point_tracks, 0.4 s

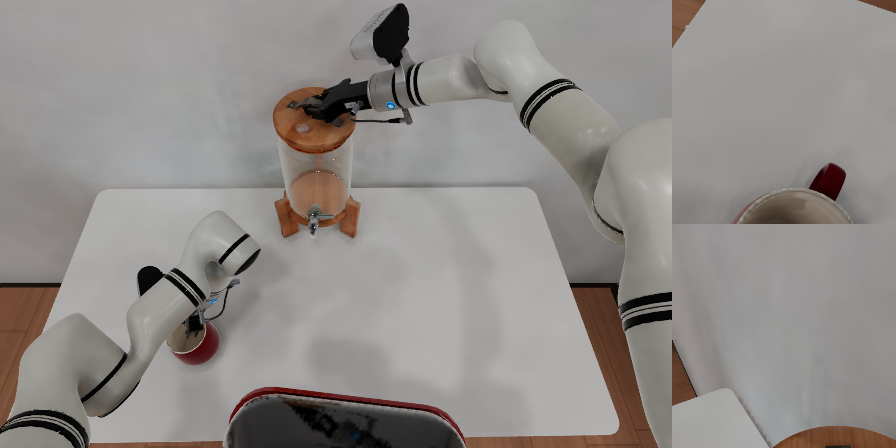R -38 -209 648, -75 -7 65, 48 -75 46, 20. L -304 189 748, -48 49 73, -33 -87 37, 7. Camera 817, 1 -52 -85
0: (370.1, 94.2, 0.569)
1: (308.9, 111.7, 0.639)
2: (320.3, 98.3, 0.657)
10: (198.7, 296.7, 0.661)
11: (184.9, 310.6, 0.753)
12: (187.3, 323.5, 0.743)

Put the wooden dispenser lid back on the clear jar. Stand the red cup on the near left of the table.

0: (370.7, 97.4, 0.575)
1: (312.7, 110.9, 0.649)
2: (318.4, 104.2, 0.658)
10: (198.2, 297.3, 0.661)
11: (184.5, 313.2, 0.751)
12: (186.3, 322.7, 0.743)
